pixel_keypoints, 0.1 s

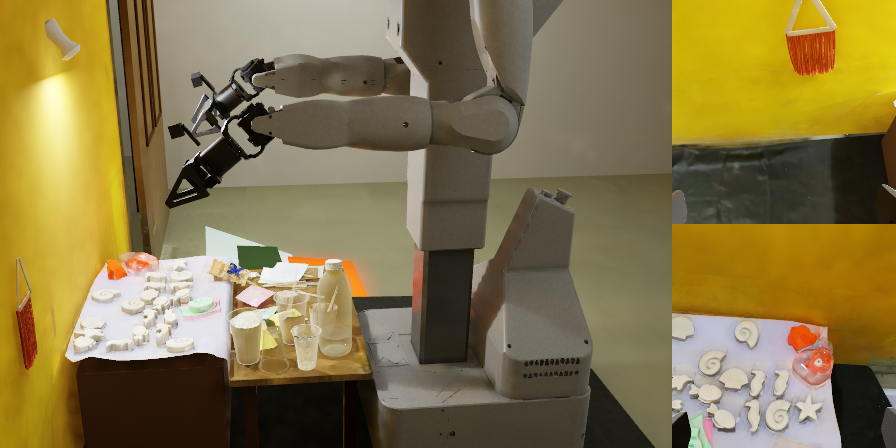R -362 -251 1984, -78 59 21, -12 -47 87, 89. L -302 -49 1437, -76 65 3, -11 -17 98, 89. Base. Camera 940, 0 -94 -34

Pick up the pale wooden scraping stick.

R396312500360367498361344502 L387399500342456498336467502
